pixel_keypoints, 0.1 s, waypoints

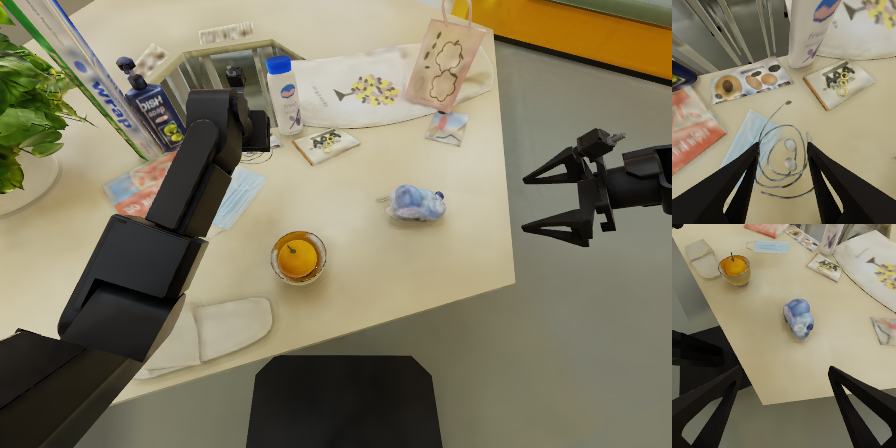R 321 -35 445, -67 14 73, 34 -81 47, 99. L -176 -171 572, 0 -2 100, 100 -1 0, 54. Base. Camera 549, 0 -50 -86

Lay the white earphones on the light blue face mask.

R802440503695514495693427504 L380369527421395522390395522 B500500500
